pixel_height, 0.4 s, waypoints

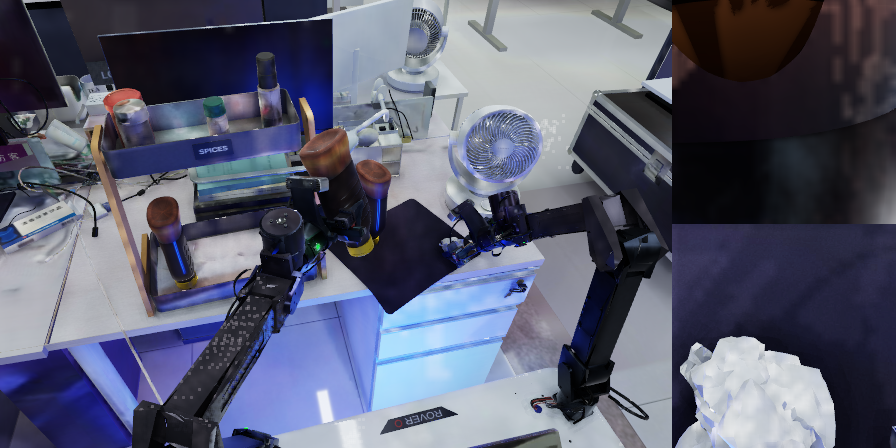R 306 836 802, -43 75 50, 76 1 65, 88. L 18 538 617, 54 1 84, 79 -35 -51, 56. Camera 867, 0 69 73, 100 0 0

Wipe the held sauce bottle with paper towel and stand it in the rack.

R454246023501501500500 L346205328499501499459
